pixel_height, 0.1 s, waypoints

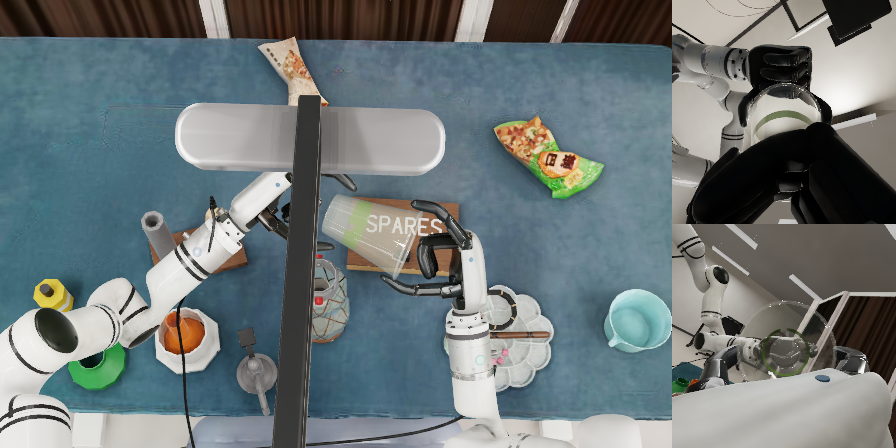R 83 916 390, -89 -43 14, 36 -49 79, 93, tips -2 77 138, -10 159 145, -18 70 92, -34 75 80, -51 77 69. L 3 913 426, 91 0 -41, 36 -49 79, 74, tips 1 83 133, 16 147 147, 20 69 88, 37 74 78, 53 77 69. Camera 1209, 0 91 42, 100 0 0

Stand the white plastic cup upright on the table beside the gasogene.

R401244293500499500481t500500500 L329214295500500500507t500501500i500499500
